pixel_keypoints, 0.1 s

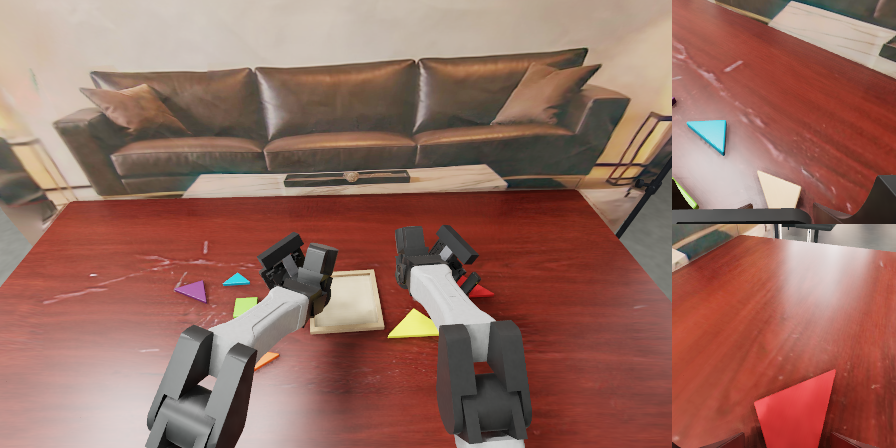R 274 147 849, 81 7 59, 42 63 -65, 74. L -119 140 864, -54 -18 83, 76 -53 38, 52. Camera 702, -1 -73 -68

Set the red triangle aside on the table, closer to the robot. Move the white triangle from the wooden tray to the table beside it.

R583597500605574500630618498 L473612502461573502437599503
